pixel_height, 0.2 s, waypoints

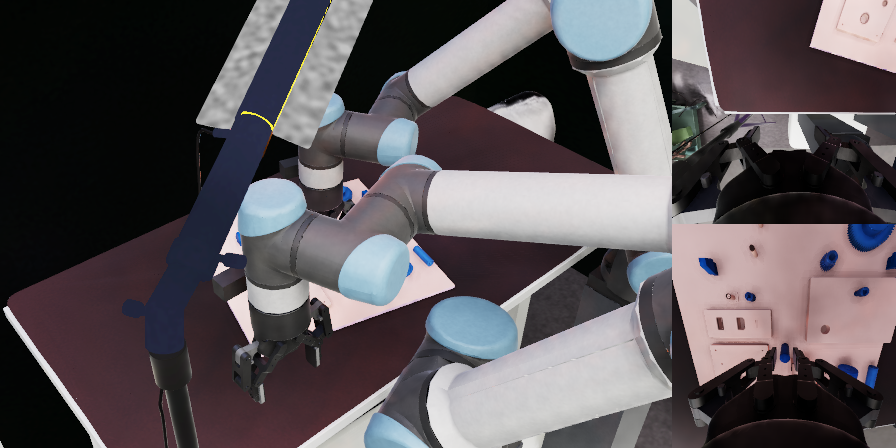R -29 874 1058, 0 100 0, 90 0 44, 27. L -71 775 667, 1 100 0, 75 -1 66, 85. Camera 925, 0 61 79, 100 1 0

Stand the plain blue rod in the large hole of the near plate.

R323248052500500500473 L286378150
